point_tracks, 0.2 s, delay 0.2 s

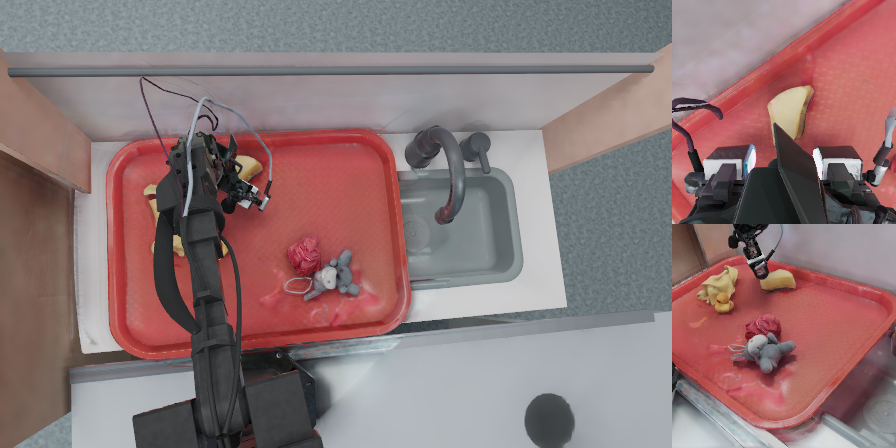R -151 -56 631, -7 1 100, 87 49 6, 46. Camera 760, 16 -14 -98
0: (202.6, 170.1, 0.512)
1: (198.6, 168.7, 0.629)
2: (243.5, 193.6, 0.633)

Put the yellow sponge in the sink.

0: (211.5, 172.5, 0.524)
1: (205.5, 170.0, 0.641)
2: (249.6, 194.4, 0.646)
